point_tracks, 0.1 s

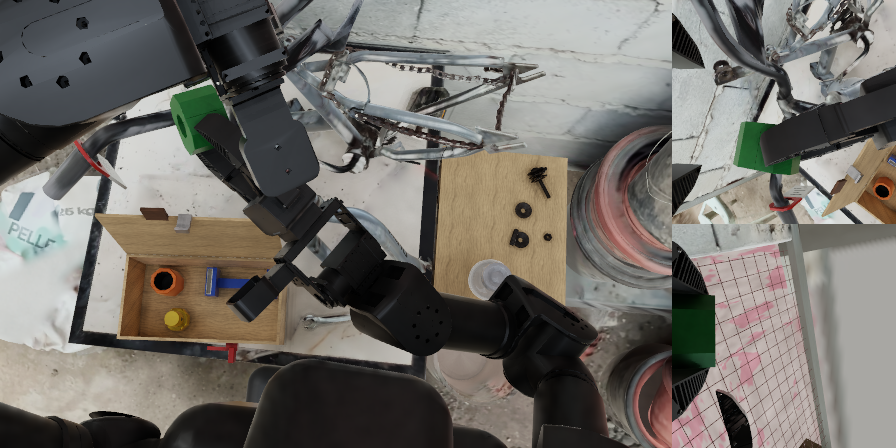R -148 -104 610, -69 -69 -23, 39 -8 -92, 58. L -126 -169 548, -27 -18 95, -89 42 -17, 77. Camera 1051, 0 -22 -98
0: (279.7, 205.1, 0.638)
1: (196.4, 137.5, 0.646)
2: (208.3, 120.7, 0.574)
10: (217.4, 36.6, 0.434)
11: (162.5, 71.7, 0.539)
12: (254.1, 35.5, 0.556)

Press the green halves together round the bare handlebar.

0: (279.7, 205.0, 0.638)
1: (199.3, 133.4, 0.627)
2: (204.9, 125.5, 0.593)
10: (234.3, 87.4, 0.465)
11: (152.3, 106.4, 0.550)
12: (242.1, 80.1, 0.588)
